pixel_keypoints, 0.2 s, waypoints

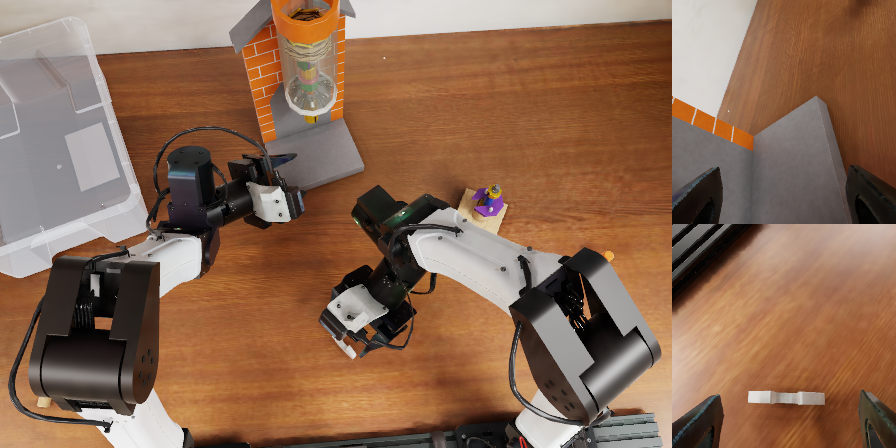R 19 162 821, -48 72 50, -70 -66 28, 66. L -66 -76 880, 77 -38 51, 21 91 36, 60. Camera 893, 0 -37 -93

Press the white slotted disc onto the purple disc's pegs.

R555586501534701498490636497 L393469500464465501452390499
